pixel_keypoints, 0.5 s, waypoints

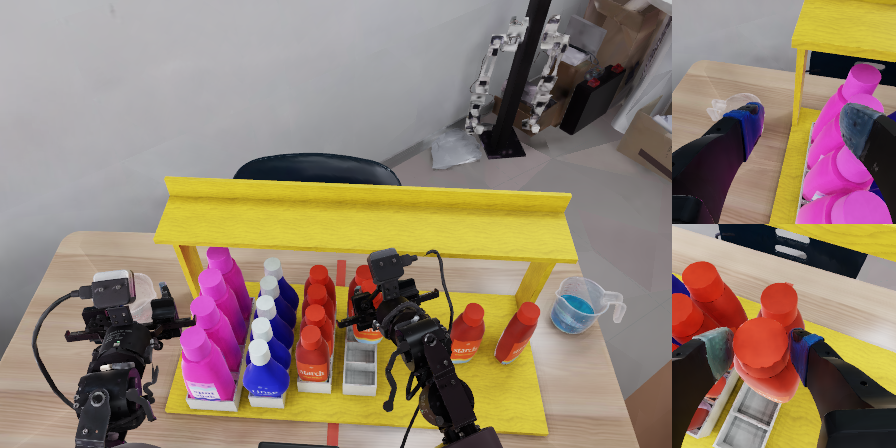R 58 107 859, -29 -27 92, 94 -26 22, 34. L -281 96 748, -13 -51 85, 99 -11 9, 48. Camera 940, 0 -65 -76

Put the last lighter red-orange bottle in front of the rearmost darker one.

R561632507524589508535584500 L291684499335592499284602499
